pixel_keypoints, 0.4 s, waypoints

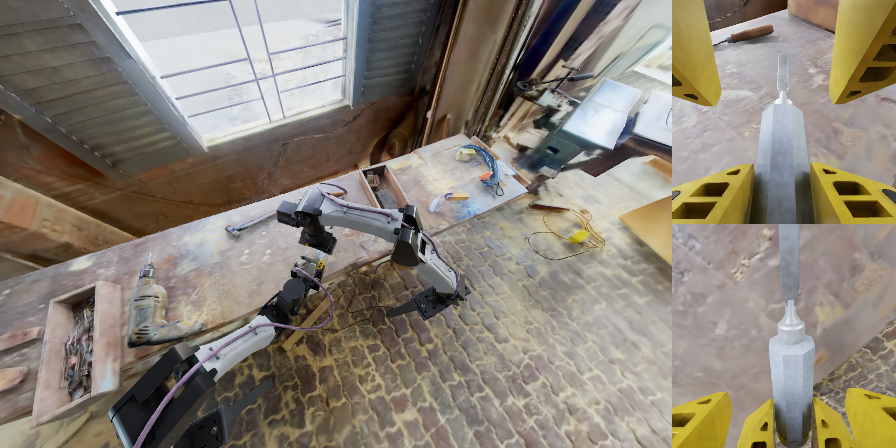R -61 82 669, 1 51 86, 93 31 -19, 62. L -72 133 677, 34 -62 71, 93 31 -18, 29. Camera 724, 0 -50 -87

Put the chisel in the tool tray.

R482517536476535529494544533 L464598500482557504478554496
